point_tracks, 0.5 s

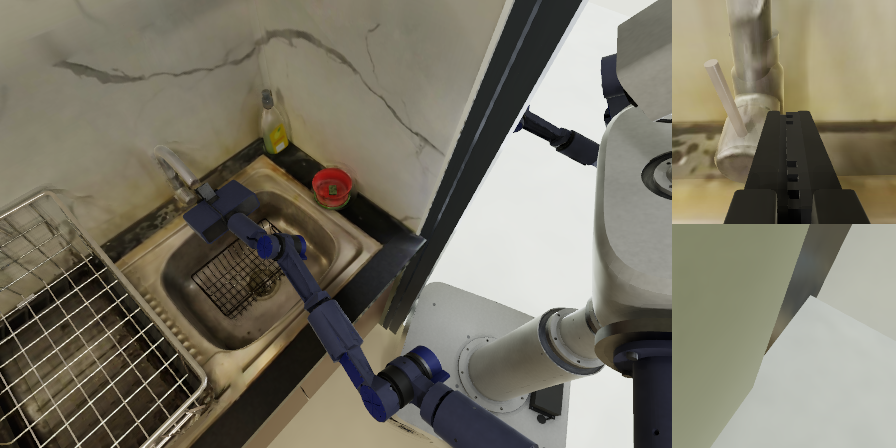R 230 -295 1078, -84 -11 52, 28 -92 26, 82. L -337 -78 869, -70 -44 56, 69 -62 38, 0. Camera 946, 0 -53 -85
0: (450.5, 126.5, 1.015)
1: (407.1, 142.3, 1.065)
2: (414.5, 114.1, 1.091)
10: (225.5, 213.1, 0.802)
11: (203.3, 190.3, 0.873)
12: (196.5, 195.0, 0.865)

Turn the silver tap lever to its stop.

10: (208.3, 208.2, 0.804)
11: (187.4, 185.8, 0.875)
12: (180.6, 190.6, 0.867)
